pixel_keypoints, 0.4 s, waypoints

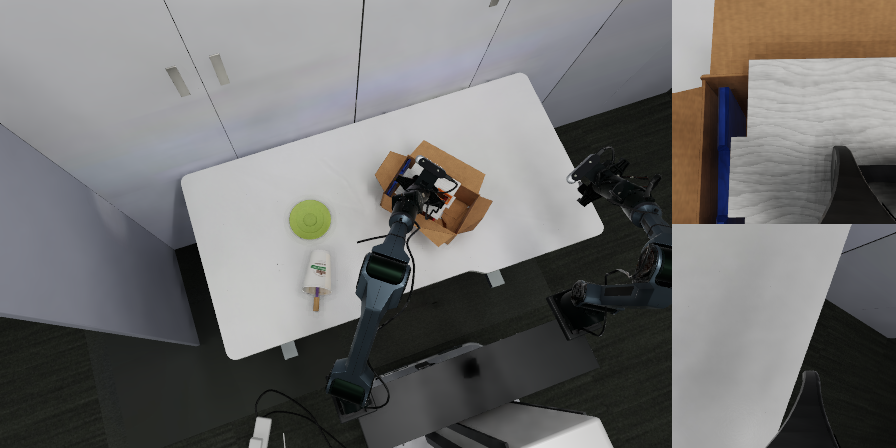R 673 -125 1298, 10 -29 95, 62 -73 -29, 54. L 254 -109 1395, 36 -27 89, 82 54 -17, 28. Camera 1455, 0 -28 -96

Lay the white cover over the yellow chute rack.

R773444500742447501765411499 L574459514587448515581443512
